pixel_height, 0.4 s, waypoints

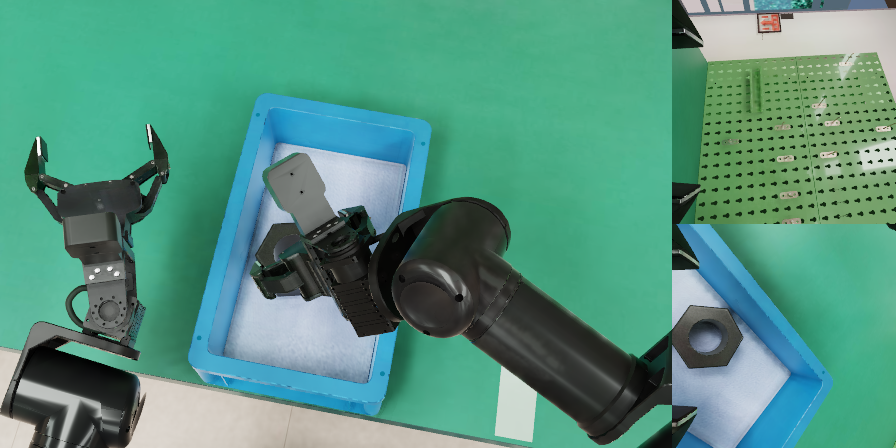R -42 929 349, -32 81 49, 84 0 55, 107. L -262 801 442, -16 -18 97, 98 9 17, 107. Camera 1078, 0 93 37, 100 0 0

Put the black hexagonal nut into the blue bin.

R303243159500499500501 L094122277500501500500
